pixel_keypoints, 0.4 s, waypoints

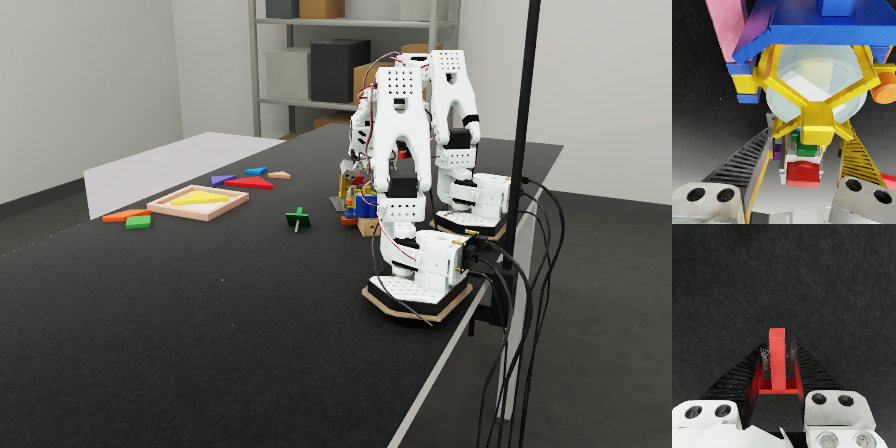R 123 -135 1138, -1 94 33, -59 -28 76, 9. L 40 -57 996, -5 69 72, -99 8 -14, 39. Camera 340, 0 -94 -35

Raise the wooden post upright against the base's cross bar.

R570290500570391503564388497 L526373514501463512539459513
